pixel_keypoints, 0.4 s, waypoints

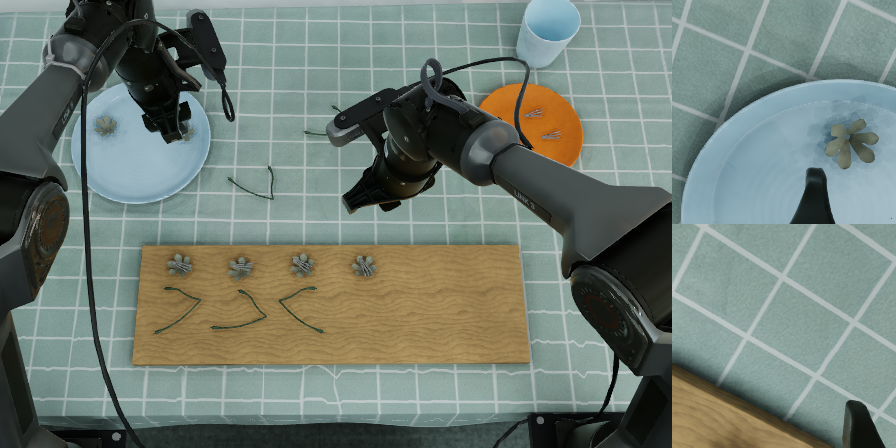R 67 -40 843, -8 24 97, 85 -48 19, 20. L -207 -141 872, 5 30 95, 36 89 -30, 43. Camera 847, 2 -34 -94

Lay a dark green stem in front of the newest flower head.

R606279547568356539594325542 L308260500345365500331304500
